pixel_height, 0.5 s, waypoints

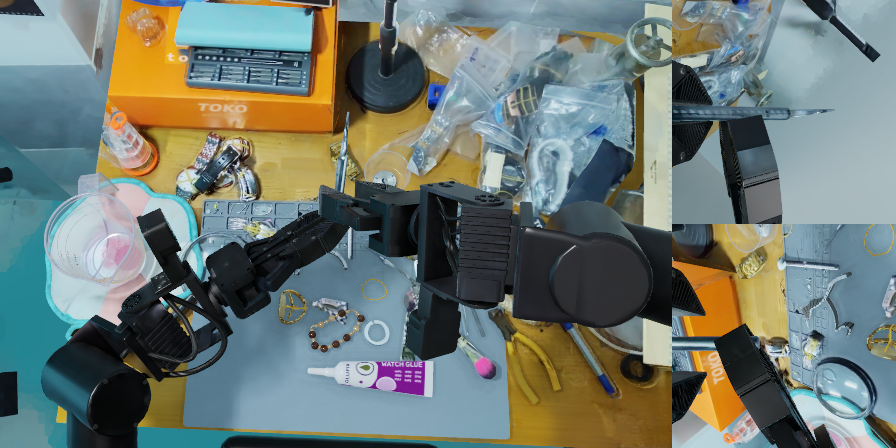R 8 775 264, -50 72 47, -86 -44 -25, 44. L -2 806 239, 85 -1 53, 38 -68 -63, 12. Camera 987, 0 96 28, 100 0 0

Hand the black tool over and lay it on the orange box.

R364208227499499498501 L317227182500500500488
